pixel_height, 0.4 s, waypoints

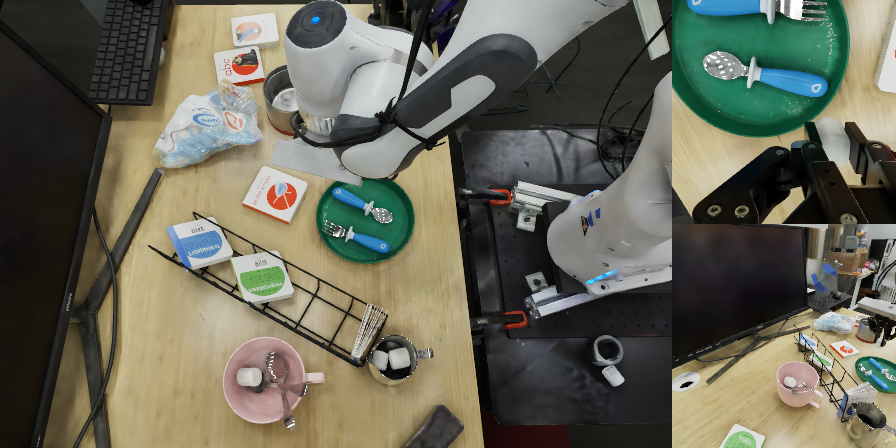R 3 750 413, 6 100 3, -95 5 30, 24. Camera 851, 0 93 37, 100 0 0

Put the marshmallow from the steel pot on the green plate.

R351197073501522506499
